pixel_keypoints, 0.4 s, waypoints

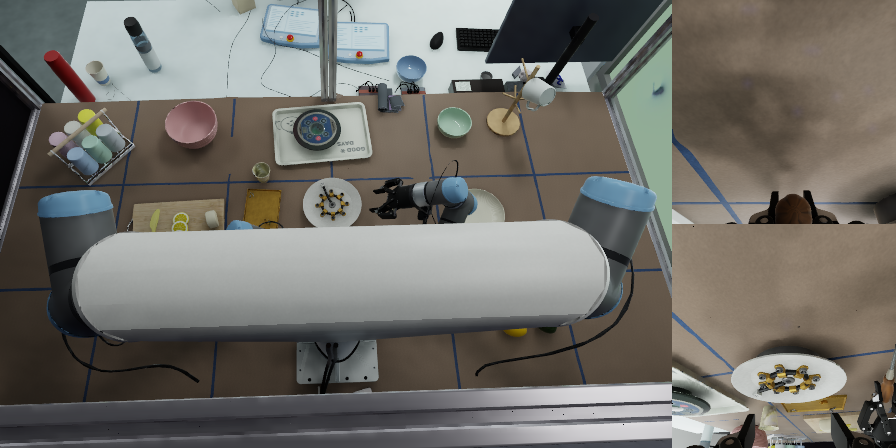R 130 -78 1430, -75 7 66, -23 90 -36, 69. L -96 107 1470, 66 26 71, -3 -93 38, 25. Camera 1438, 1 -37 -93

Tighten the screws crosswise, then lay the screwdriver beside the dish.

R567460500540447501535485499 L448535505473542501473550507
